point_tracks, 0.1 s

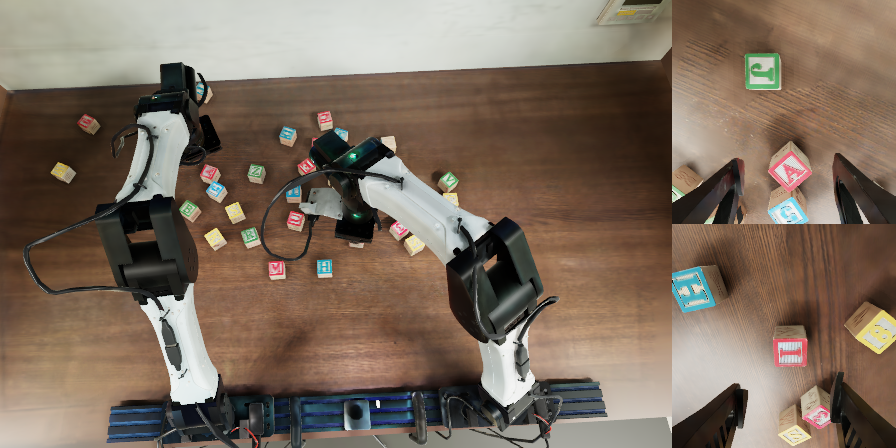R 39 4 873, 2 37 93, 18 -92 36, 56. L -291 -153 944, -17 10 98, 88 -43 20, 57. Camera 908, -1 -36 -93
0: (357.9, 200.2, 0.762)
1: (352.9, 244.4, 0.859)
2: (359.4, 208.3, 0.887)
10: (188.2, 133.8, 0.826)
11: (214.0, 143.4, 0.951)
12: (179.2, 157.9, 0.936)

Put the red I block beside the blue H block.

0: (361.1, 200.9, 0.760)
1: (354.9, 244.0, 0.859)
2: (360.6, 207.0, 0.885)
10: (178.3, 127.8, 0.836)
11: (206.7, 135.4, 0.960)
12: (171.7, 149.5, 0.948)
